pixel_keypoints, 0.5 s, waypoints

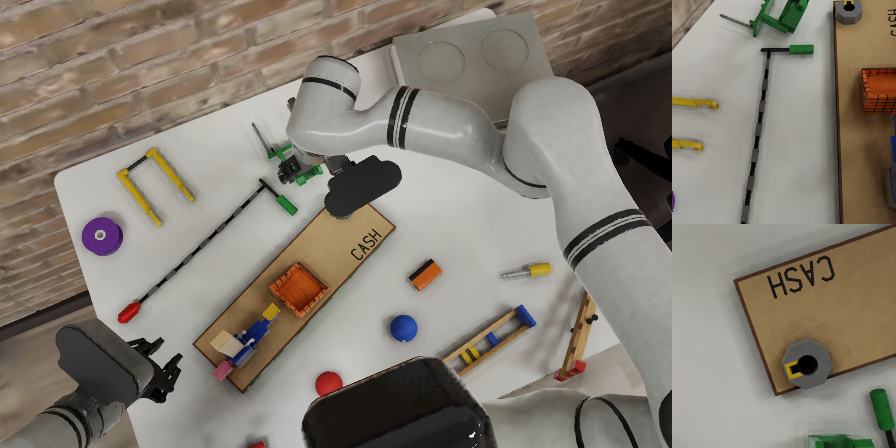R -41 -87 953, -9 11 99, -86 49 -14, 58. L -225 171 837, 24 -18 95, 77 63 -7, 25. Camera 990, 0 -27 -96

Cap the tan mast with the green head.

R476398542495405537449442537 L277755500341709500317680500
